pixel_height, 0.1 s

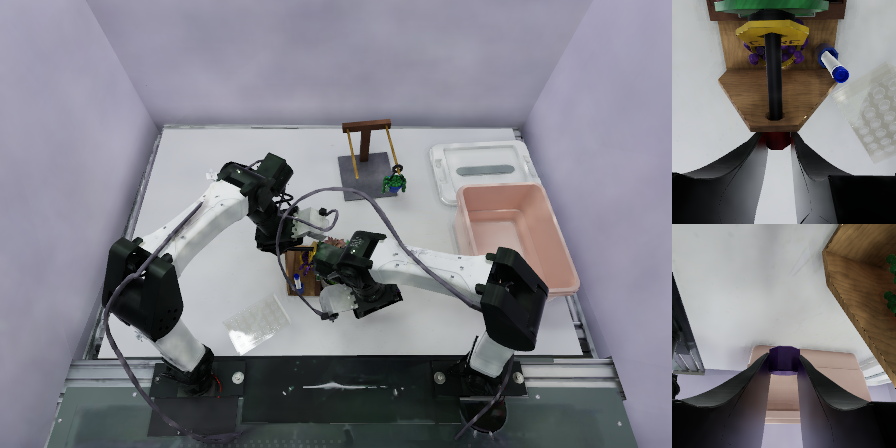R 123 844 333, 23 97 11, -32 -3 95, 23. L -126 823 437, 35 94 -2, -3 -1 -100, 21. Camera 948, 0 86 52, 100 0 0

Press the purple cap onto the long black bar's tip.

R394280155491501539477 L280247125500500500479
